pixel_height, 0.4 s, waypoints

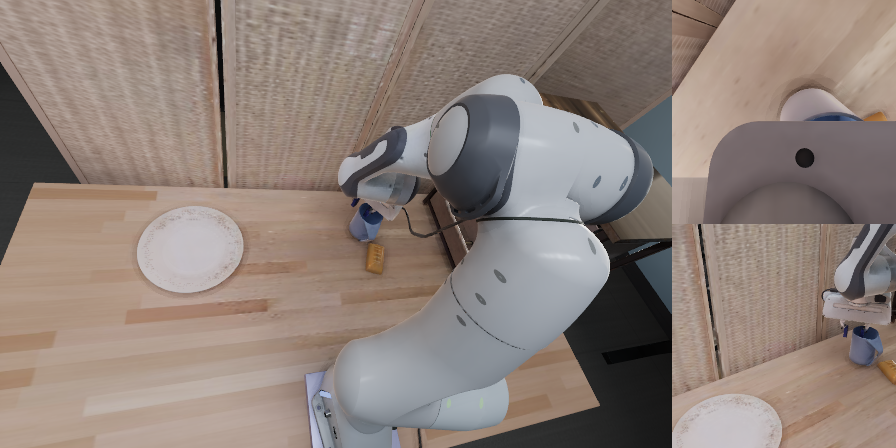R 273 713 540, 0 100 0, 77 0 -64, 37. Camera 804, 22 82 54, 97 -26 0

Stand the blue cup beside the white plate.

R361208091500500500463
